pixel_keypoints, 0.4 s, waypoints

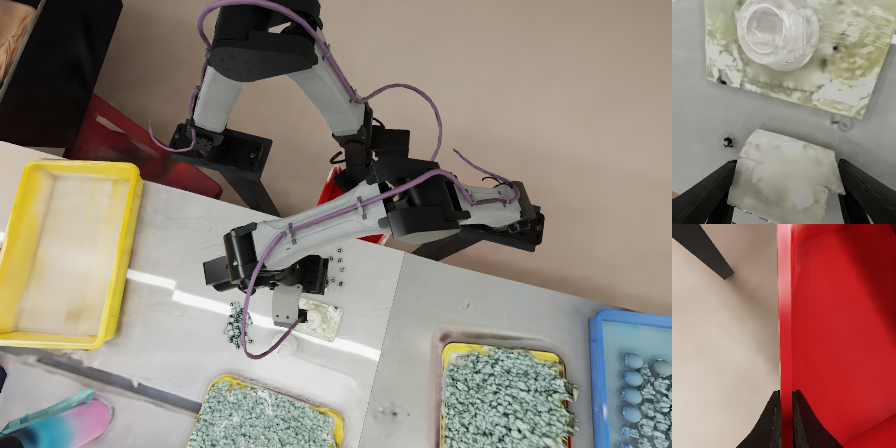R 59 -66 838, 8 53 85, -75 59 -29, 5. L -51 116 705, 31 35 88, -94 -2 34, 58. Camera 745, 0 -24 -97

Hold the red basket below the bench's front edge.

R521410506524456505518462508 L451559503469578493485580513
